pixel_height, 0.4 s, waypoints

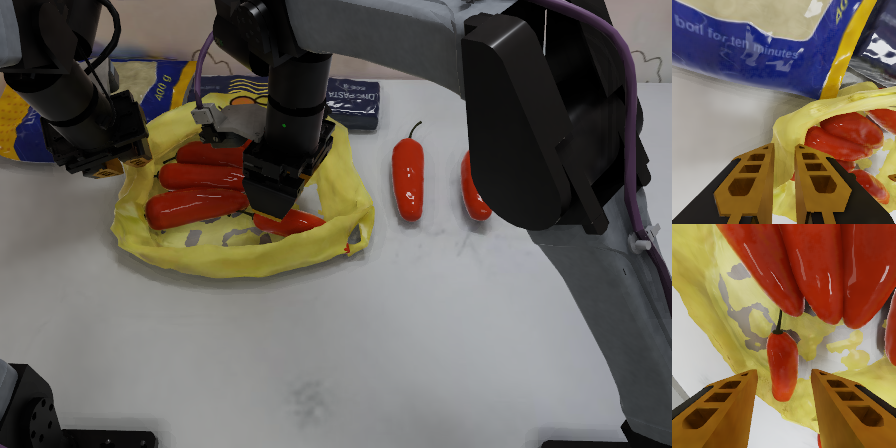R -64 521 372, -17 96 -21, 34 26 90, 48. L -251 509 418, 5 97 23, 94 -13 32, 14. Camera 570, -1 84 54, 100 1 0

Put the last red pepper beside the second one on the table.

R283216020500501501499 L127161061500500500495
